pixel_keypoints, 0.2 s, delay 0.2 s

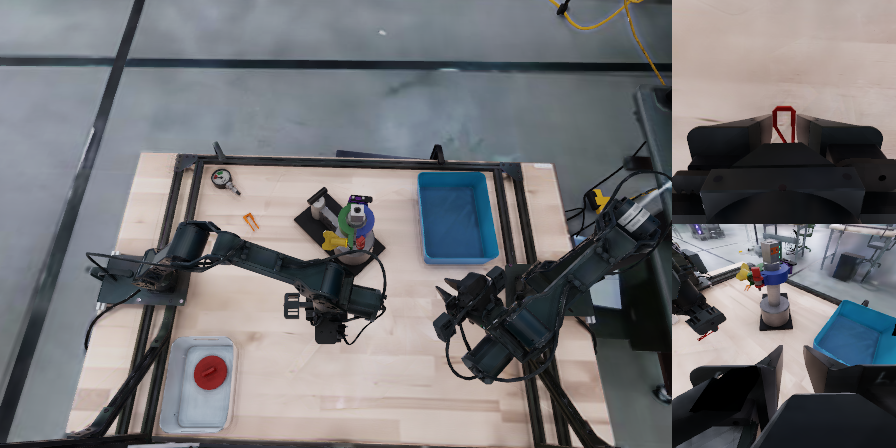R 229 133 871, -51 -34 79, 77 -58 25, 22. L -22 205 960, -2 41 91, 100 -1 3, 19. Camera 1031, 1 -42 -91

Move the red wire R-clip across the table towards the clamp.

R653637500602602501614585499 L501619515504637513495636514
